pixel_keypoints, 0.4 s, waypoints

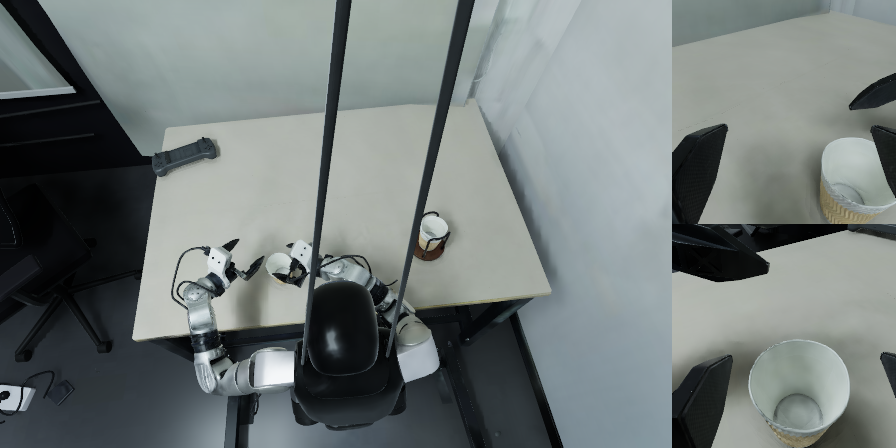R -139 99 1019, -87 -12 47, 37 -81 47, 82. L -224 68 990, 56 -60 56, 82 48 -30, 82. Camera 1049, -2 -49 -87

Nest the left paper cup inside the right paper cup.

R479573535433586532451536534 L380587500430555499398524501
